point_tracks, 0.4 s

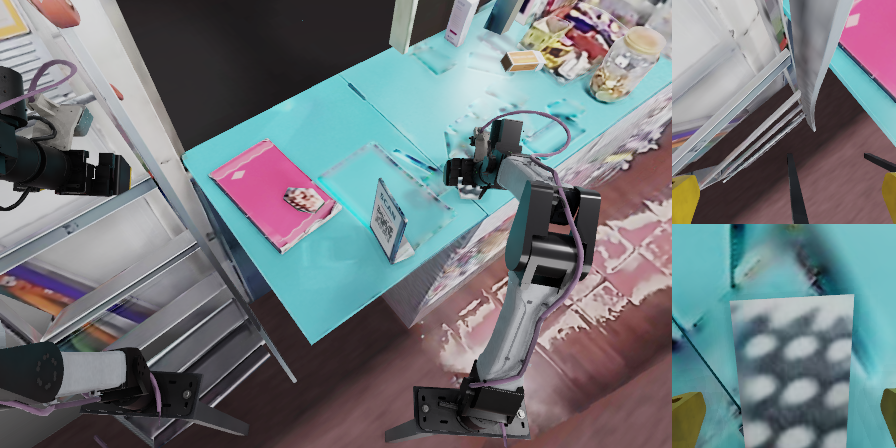R 334 -119 999, 0 -6 100, 100 4 0, 93. L -391 -72 641, 1 5 100, 100 3 -1, 94. Camera 827, 2 -50 -86
0: (489.7, 172.5, 0.879)
1: (448.4, 174.9, 0.999)
2: (494.0, 176.7, 0.999)
10: (31.3, 163.6, 0.521)
11: (125.1, 179.6, 0.640)
12: (53.5, 177.8, 0.642)

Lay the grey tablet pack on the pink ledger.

0: (485.8, 179.1, 0.902)
1: (445.6, 181.4, 1.021)
2: (490.5, 183.3, 1.022)
10: (31.3, 163.7, 0.521)
11: (125.1, 179.6, 0.640)
12: (53.5, 177.9, 0.642)
